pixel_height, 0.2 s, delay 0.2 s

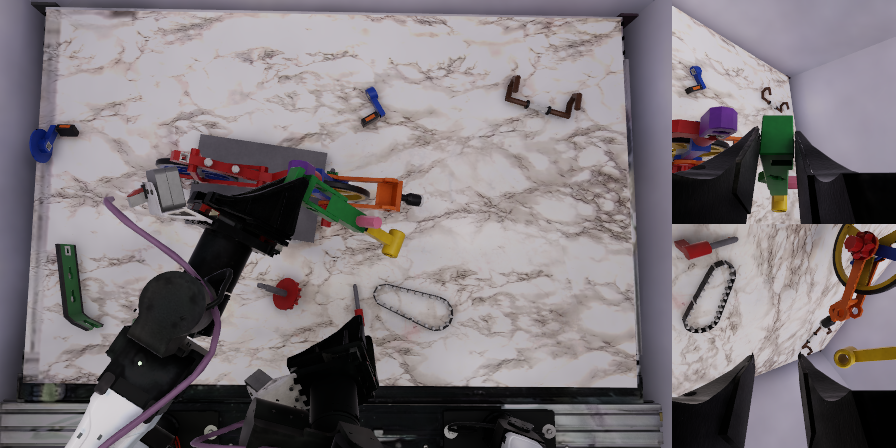R 35 643 -99, -2 85 53, -31 -51 80, 36. L -52 538 94, 40 12 91, 54 -83 -13, 24. Camera 853, 1 100 8, 100 -1 0

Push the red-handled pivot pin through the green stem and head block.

R359340191504533529501 L266164328510476494476
